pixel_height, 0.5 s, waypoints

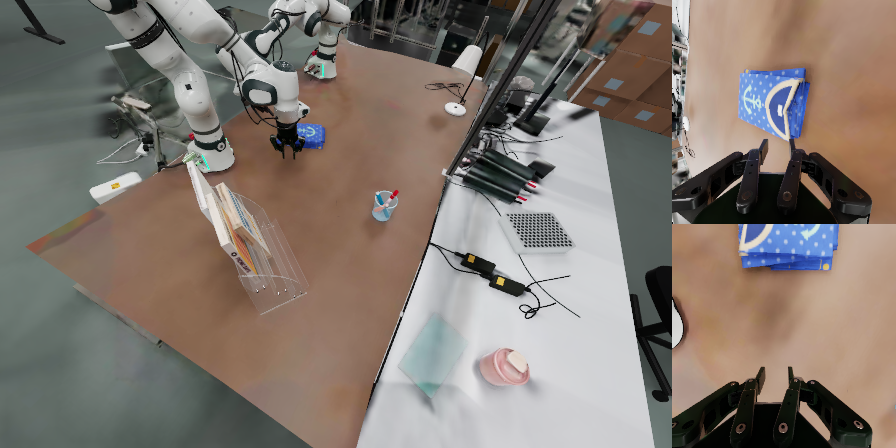R -133 731 867, 0 100 0, 100 0 1, 41. L -242 759 1230, 52 85 10, -83 53 -14, 35. Camera 869, 7 81 58, 100 -9 0

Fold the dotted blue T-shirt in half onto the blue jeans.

R289156138500500500499 L276110113501501498499
